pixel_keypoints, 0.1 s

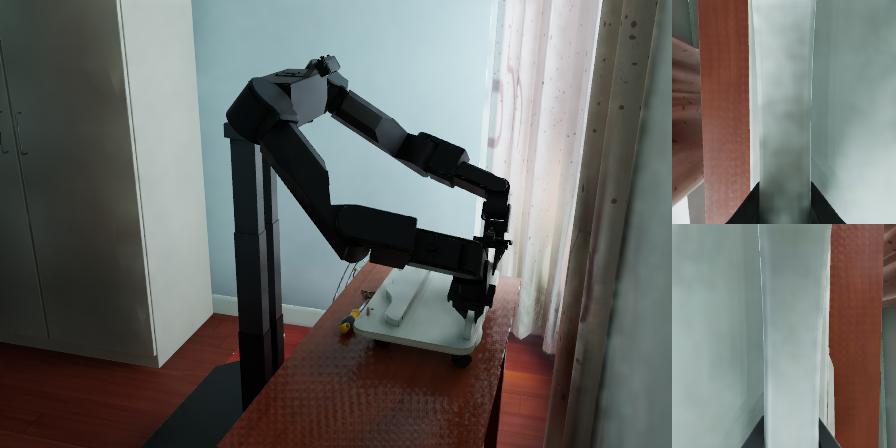R 324 224 1602, 13 77 63, 94 12 -33, 18. L 423 128 1848, -12 99 -1, -94 -11 33, 18. Base. Camera 863, 0 -94 -34

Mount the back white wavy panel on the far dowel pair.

R631591506627643504635645508 L655510502646574501653576504 B500500500
